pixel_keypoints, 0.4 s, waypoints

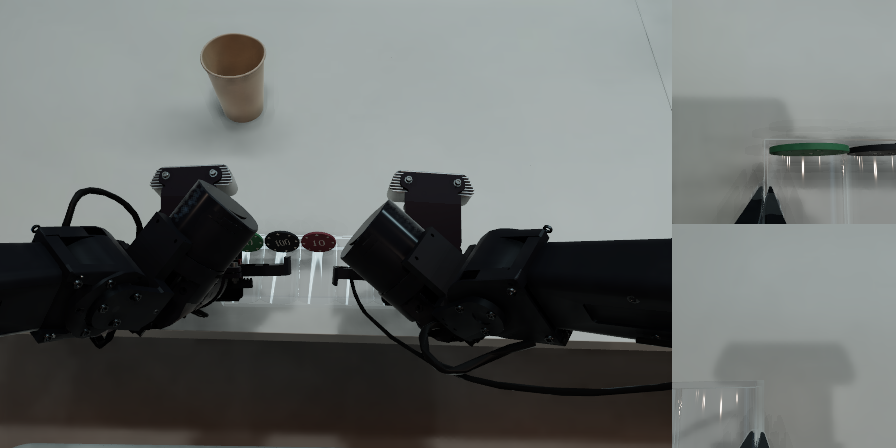R 81 46 643, -4 -9 100, 100 7 4, 3. L -121 41 645, 10 -7 99, 99 -3 -10, 2. Camera 608, 0 -50 -86

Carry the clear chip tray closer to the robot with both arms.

R595601511565570510581572509 L350588510396560509380561508
